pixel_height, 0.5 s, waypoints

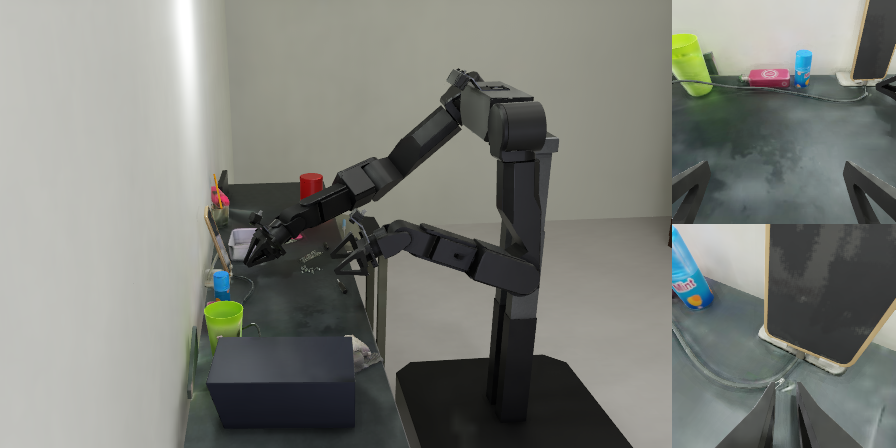R -241 757 1770, -69 55 -47, -56 0 83, 16. L 3 671 1565, -92 39 -10, -10 2 99, 99. Camera 799, 0 34 94, 100 0 0

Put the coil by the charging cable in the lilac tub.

R250263038500500500501 L338263126
